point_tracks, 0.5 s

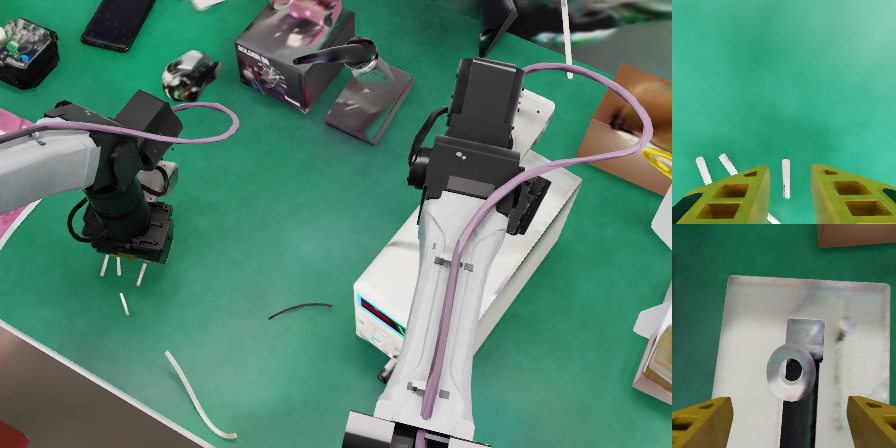R 165 -43 879, 31 -2 95, 85 46 -26, 61. L -240 36 1028, 1 48 88, 98 16 -10, 21. Camera 947, 0 -48 -88
0: (474.6, 179.9, 0.765)
1: (457.3, 166.7, 0.890)
2: (525.8, 200.4, 0.869)
10: (120.1, 204.2, 0.923)
11: (159.0, 255.5, 1.026)
12: (127.3, 250.2, 1.030)

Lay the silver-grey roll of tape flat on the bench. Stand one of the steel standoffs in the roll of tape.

0: (479.8, 176.7, 0.794)
1: (464.7, 161.6, 0.918)
2: (529.5, 195.8, 0.897)
10: (122.3, 206.8, 0.928)
11: (158.9, 259.1, 1.030)
12: (128.3, 253.9, 1.033)
